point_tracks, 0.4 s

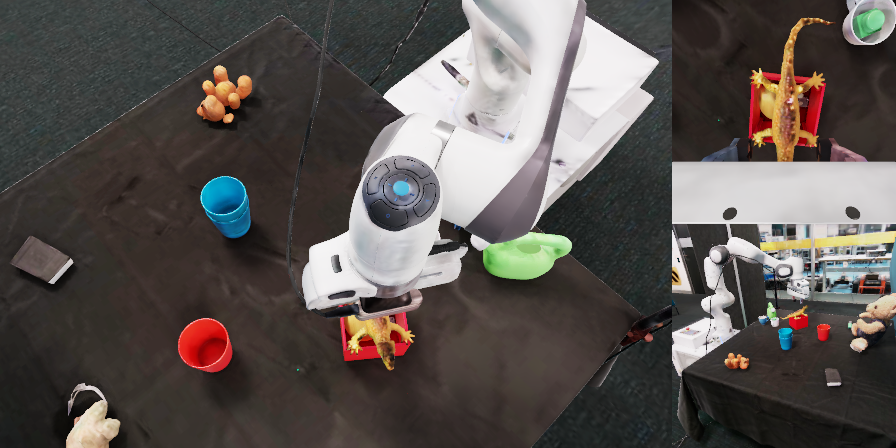R 58 96 693, -1 45 89, 98 -19 10, 56. Camera 851, 0 -45 -89
0: (385.9, 259.8, 0.586)
1: (350.8, 299.0, 0.690)
2: (404.3, 287.9, 0.697)

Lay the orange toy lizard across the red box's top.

done
